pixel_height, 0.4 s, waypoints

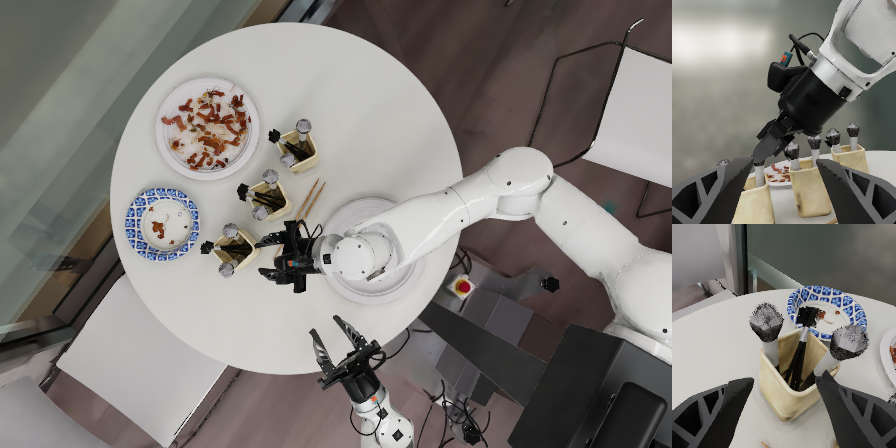R -163 936 -18, -82 57 -4, -13 -11 98, 41. L -22 908 -158, -52 -21 83, 81 19 56, 42. Camera 1112, 0 100 6, 100 0 0

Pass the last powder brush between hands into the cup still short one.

R264260201499499500501 L326327204500500500501
